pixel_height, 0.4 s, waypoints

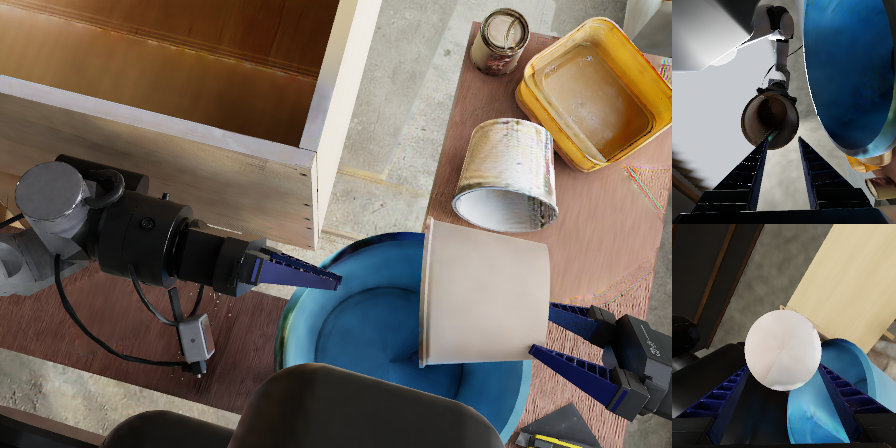R 189 727 68, -91 -8 41, 16 84 52, 99. L -6 763 114, 96 -1 -28, 8 96 26, 45. Camera 1083, 0 97 22, 100 0 0

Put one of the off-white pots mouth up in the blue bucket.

R509350362501496522459 L329283320501499499499
